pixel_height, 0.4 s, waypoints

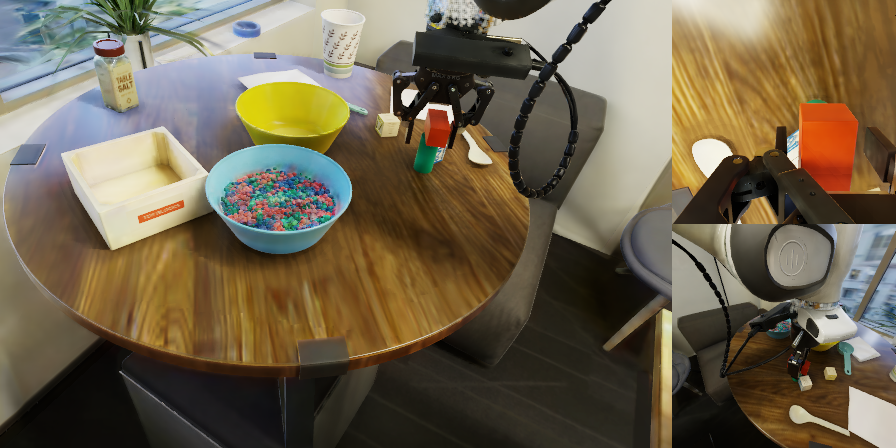R 177 344 600, 2 100 0, -99 2 10, 59. Camera 397, 7 66 75, 99 -10 0

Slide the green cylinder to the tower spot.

R431140053500499502442
